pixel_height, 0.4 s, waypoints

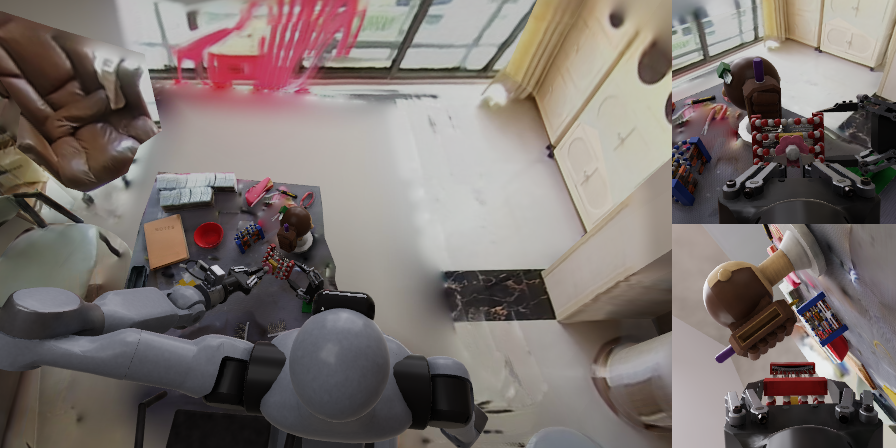R -134 1158 525, -75 0 67, -39 81 -44, 71. L -215 1112 504, 53 60 60, 74 2 -68, 14. Camera 1291, 1 86 52, 100 -1 0

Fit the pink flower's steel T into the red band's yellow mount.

R292271132500500500483 L266270173500500500486
